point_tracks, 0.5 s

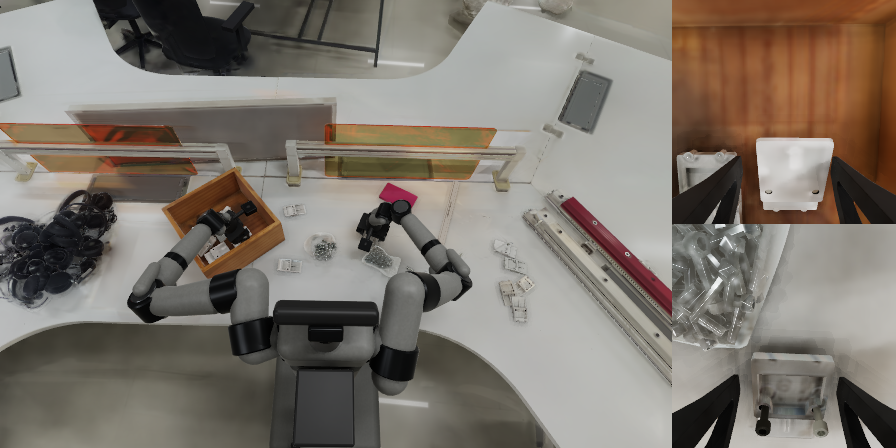R 133 44 1359, -2 48 88, -92 -34 17, 61. L -337 30 1308, 24 28 93, 62 69 -37, 57. Camera 1229, 2 -48 -88
0: (375.0, 220.1, 1.254)
1: (381.6, 239.6, 1.352)
2: (361.3, 232.0, 1.366)
10: (225.0, 223.1, 1.196)
11: (248.2, 239.9, 1.294)
12: (237.1, 225.0, 1.322)

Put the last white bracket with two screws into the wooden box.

0: (375.9, 217.8, 1.237)
1: (374.5, 234.9, 1.341)
2: (369.5, 233.0, 1.344)
10: (217.0, 211.1, 1.136)
11: (242.1, 229.8, 1.234)
12: (230.4, 214.2, 1.262)
